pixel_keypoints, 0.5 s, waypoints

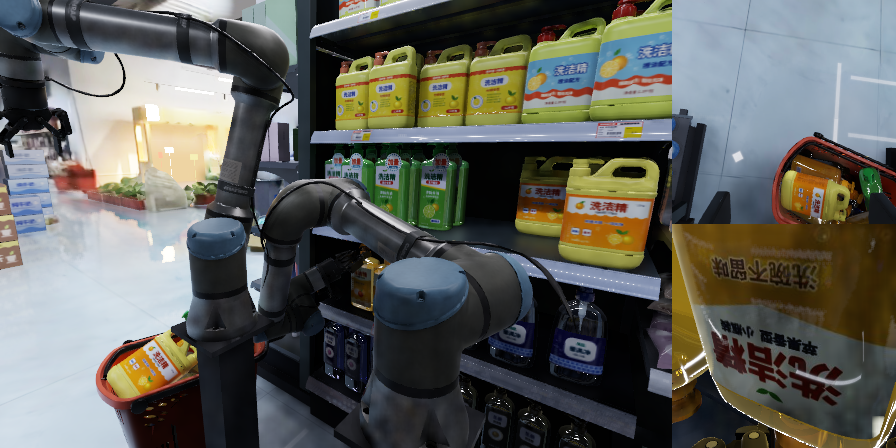R 101 98 1153, 88 -42 24, -34 -19 92, 36. L -713 -165 800, -24 85 47, 53 -29 80, 88. Camera 538, 0 -98 -21

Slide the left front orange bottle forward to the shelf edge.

R498567497530545511527542482 L193320500229392500173401500
